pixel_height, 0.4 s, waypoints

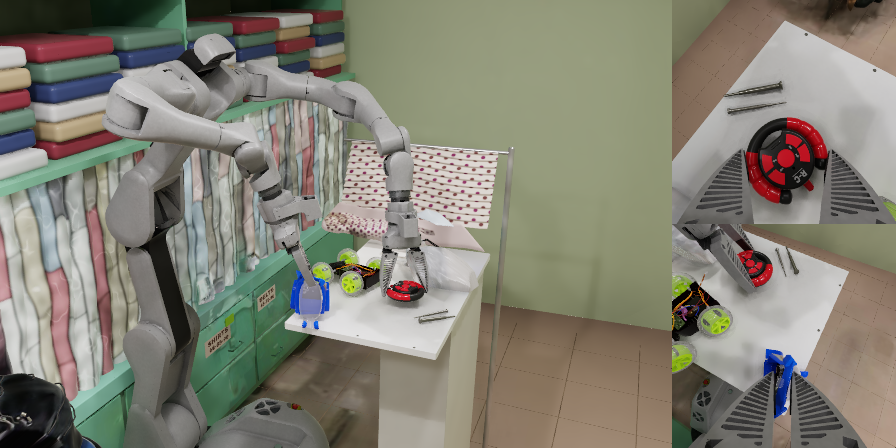R -64 721 1573, 36 93 2, 8 -1 -100, 20. L 184 800 1672, 5 95 -30, -98 0 -18, 106. Camera 839, 0 34 94, 100 0 0

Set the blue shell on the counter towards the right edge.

R310279118500500500495 L405294028500500500495
